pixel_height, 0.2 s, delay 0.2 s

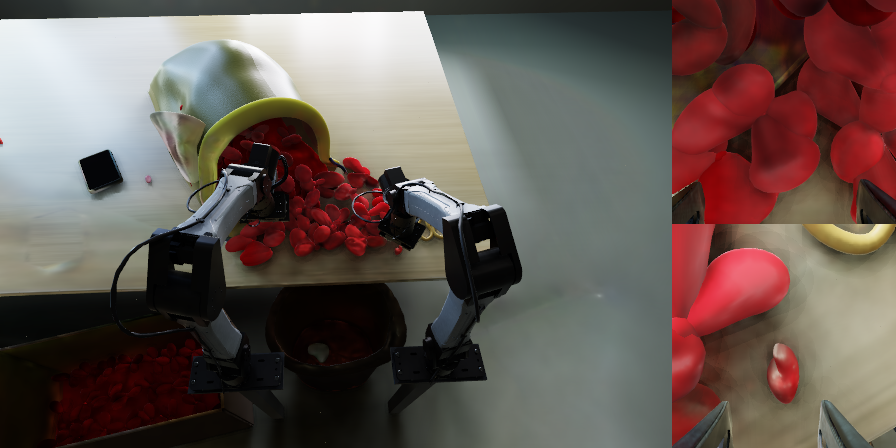R 171 843 502, 9 99 13, 83 0 -56, 42. L -170 772 535, -2 94 33, 100 1 6, 71. Camera 898, 0 83 55, 100 0 0

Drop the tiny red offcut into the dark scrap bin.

R399243046500498500499 L268215126500500500499
